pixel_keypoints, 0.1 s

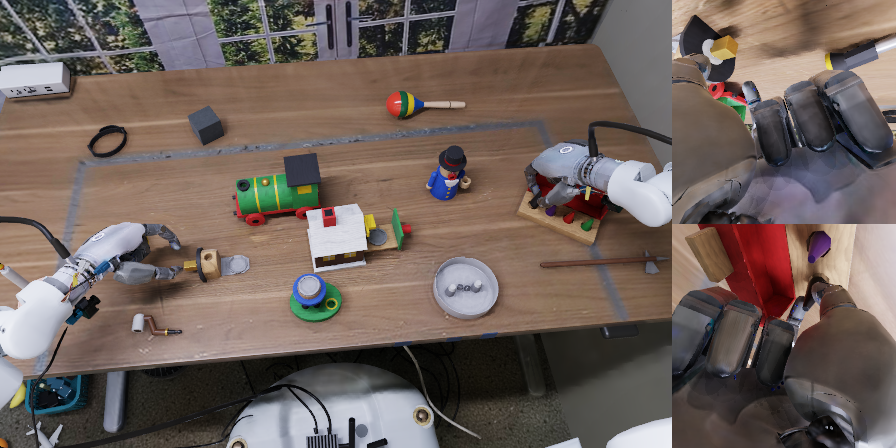R 401 -54 1000, 9 49 87, 16 85 -50, 9, tips -39 -159 223, -38 -175 223, -17 -148 123, 4 -150 118, 19 -160 112. L -292 63 913, 49 35 80, -25 -82 52, 36, tips -71 137 224, -70 183 225, -34 144 125, -13 145 122, 3 153 113. Camera 879, 0 -50 -86

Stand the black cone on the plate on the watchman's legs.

R714398468694448470698460474 L286520500339531502342574499t500500500i500500500l500500500
